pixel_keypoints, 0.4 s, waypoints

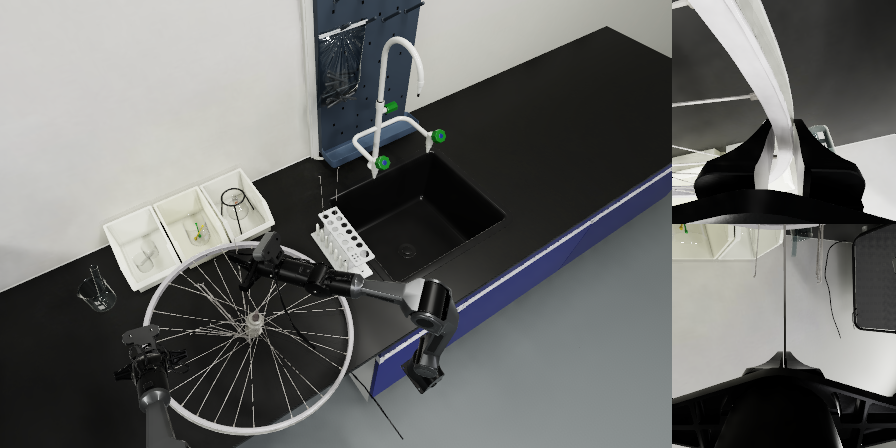R -247 79 1075, -95 -23 23, -33 64 -70, 1. L -476 349 1126, -40 12 91, -88 23 -42, 14. Camera 1235, 0 -62 -79

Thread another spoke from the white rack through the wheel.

R439587540397567536394573541 L315717500309707501319702499
